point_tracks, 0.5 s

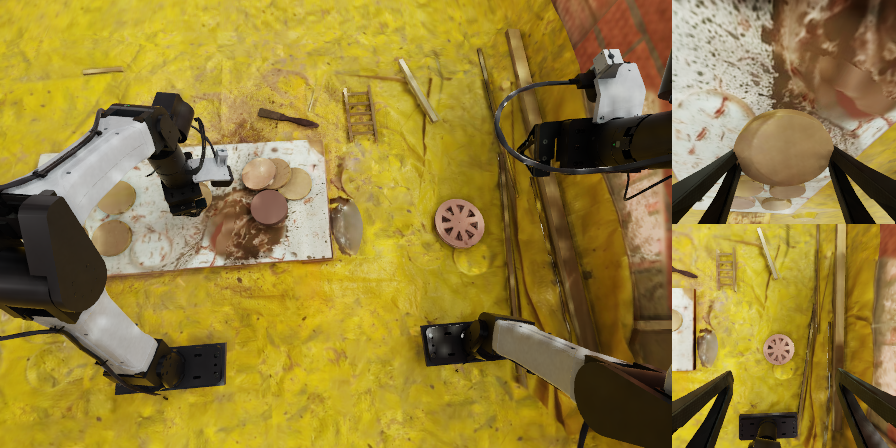R 324 -109 467, -4 -17 98, 100 -8 3, 98. L -322 -62 705, -15 36 92, 38 88 -28, 83. Camera 719, 2 -30 -95
0: (636.0, 143.1, 0.349)
1: (517.3, 152.4, 0.465)
2: (596.1, 146.8, 0.469)
10: (172.8, 167.7, 0.594)
11: (196.2, 216.5, 0.690)
12: (184.7, 176.6, 0.719)

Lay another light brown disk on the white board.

0: (636.1, 143.1, 0.349)
1: (517.3, 152.5, 0.465)
2: (596.1, 146.8, 0.469)
10: (119.8, 162.5, 0.613)
11: (159.2, 206.1, 0.714)
12: (145.6, 172.1, 0.739)
